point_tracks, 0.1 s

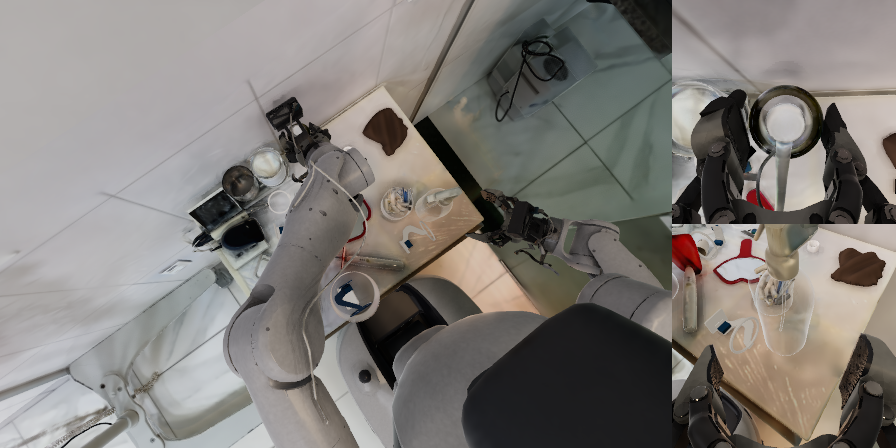R 319 -26 869, -89 -30 35, 35 -93 11, 101. L -85 -206 872, -40 -50 77, 82 -56 6, 58. Camera 995, 0 -11 -99
0: (529.5, 228.5, 0.828)
1: (465.8, 237.2, 0.863)
2: (482.2, 188.9, 0.876)
10: (318.0, 154.1, 0.780)
11: (313.2, 126.1, 0.874)
12: (285.3, 144.6, 0.869)

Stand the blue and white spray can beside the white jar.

0: (529.5, 228.4, 0.827)
1: (465.9, 237.1, 0.863)
2: (482.1, 189.0, 0.876)
10: (318.0, 155.8, 0.791)
11: (309.0, 131.0, 0.885)
12: (289.8, 143.8, 0.881)
